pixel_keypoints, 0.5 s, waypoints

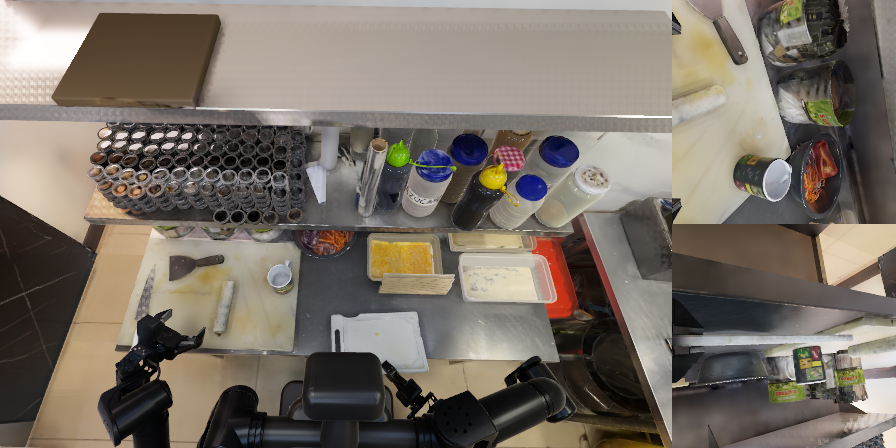R 160 457 1065, -63 -60 49, 0 -63 -78, 8. L -414 269 955, 34 -41 85, 90 40 -17, 107. Camera 1210, 0 -45 -89

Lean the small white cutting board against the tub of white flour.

R650746431614703450616697460
